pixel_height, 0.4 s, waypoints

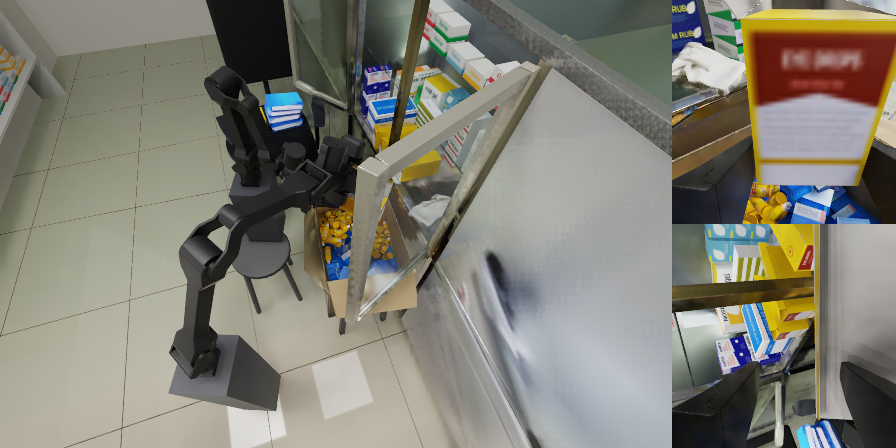R 54 620 617, 50 45 74, -27 89 -36, 44. L 11 737 591, 87 27 -42, -44 0 -90, 50. Camera 824, 0 83 56, 100 0 0

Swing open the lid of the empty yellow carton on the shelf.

R357166195492500506500 L340199088499501499498
